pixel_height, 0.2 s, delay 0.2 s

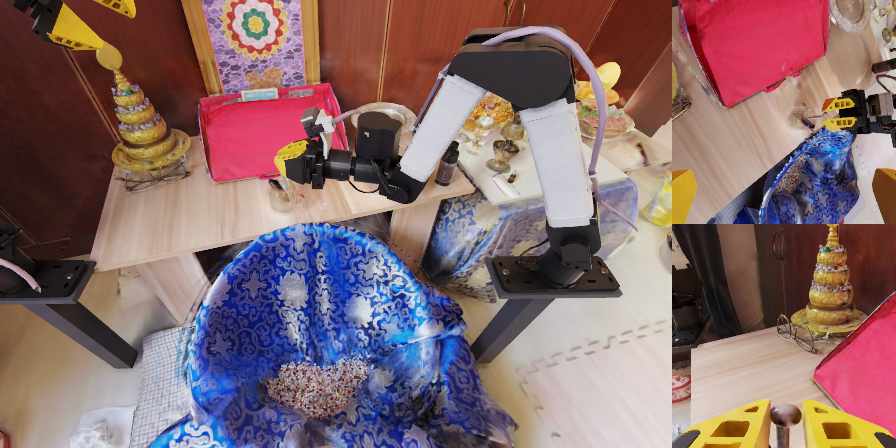R -98 382 508, -99 -1 16, 16 6 99, 15. L -326 164 529, 54 77 33, 84 -50 -21, 90. Camera 500, 1 75 67, 100 -1 0

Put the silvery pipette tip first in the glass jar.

R281160117500498499485 L109024337500500500501
